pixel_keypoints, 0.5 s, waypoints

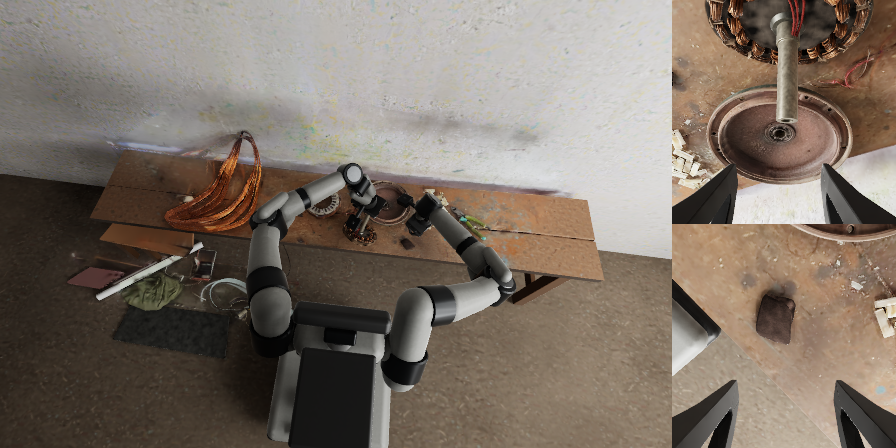R 290 15 1292, -7 40 91, 72 -61 32, 51. L 117 -52 1266, 13 26 96, -82 -51 25, 44. Camera 1281, 2 -46 -89

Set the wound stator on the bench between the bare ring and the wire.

R590485500573516499587495501 L528474538521481535539497534
